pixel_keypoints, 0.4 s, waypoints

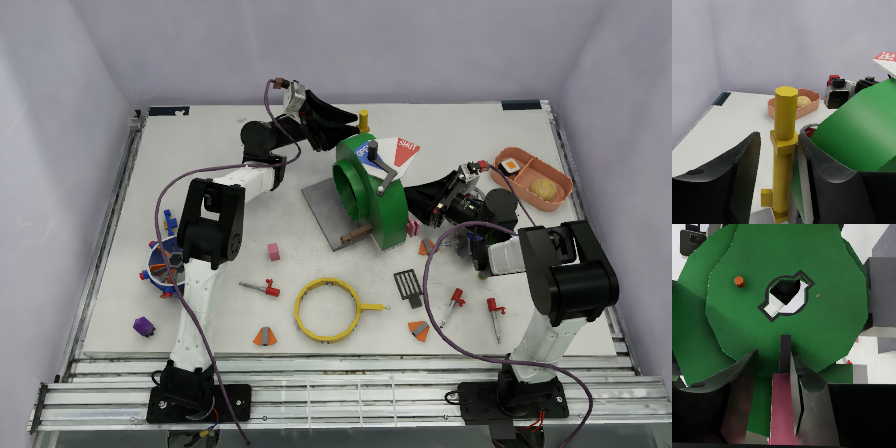R 142 -60 959, -80 -52 31, 1 49 87, 26. L 31 -213 979, 94 -27 -23, 10 83 -54, 31. Camera 971, -2 -51 -86

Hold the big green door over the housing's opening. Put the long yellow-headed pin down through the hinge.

R628513496579455496576476501 L455369480509356476506325479
